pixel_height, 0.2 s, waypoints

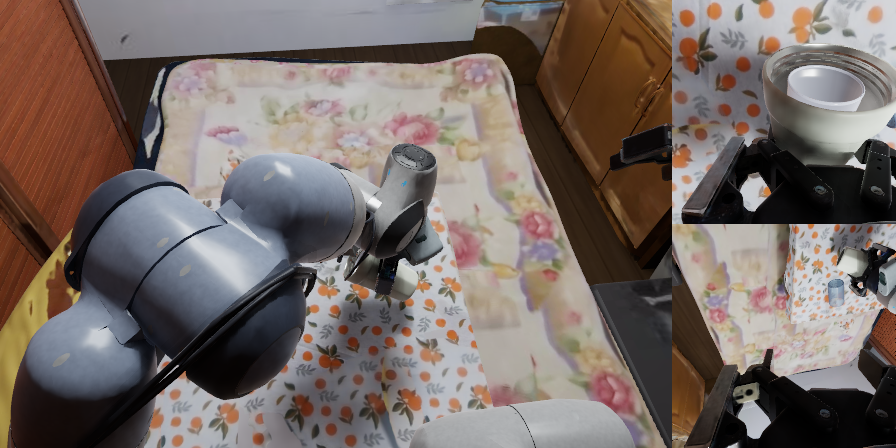R 424 500 496, -29 85 43, -96 -29 -7, 88. L 100 866 551, -5 100 1, 21 0 98, 75. Camera 958, 0 78 62, 100 0 0

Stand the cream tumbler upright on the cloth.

R637170458500499500500 L380273103501498504459
